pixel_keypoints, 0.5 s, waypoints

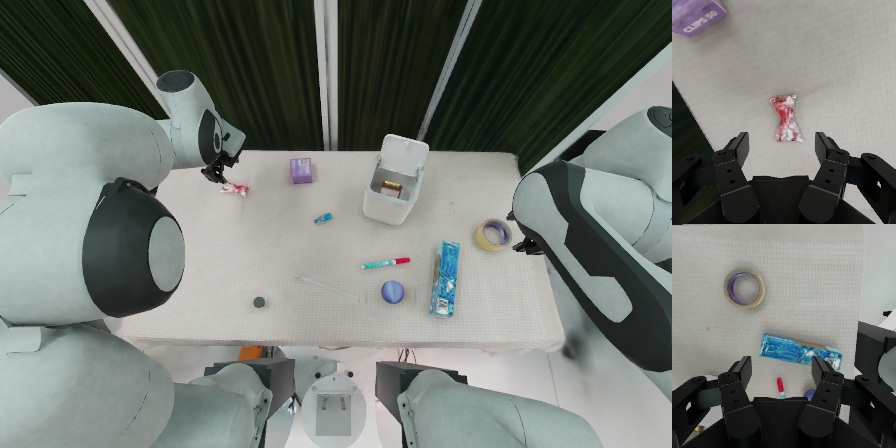R 382 16 638, -1 39 92, -3 92 -39, 60. L -310 -157 872, -3 34 94, -37 87 -32, 64. Camera 873, 0 -39 -92

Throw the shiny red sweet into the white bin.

R718474500676483502683540498 L381396559390447549399416549
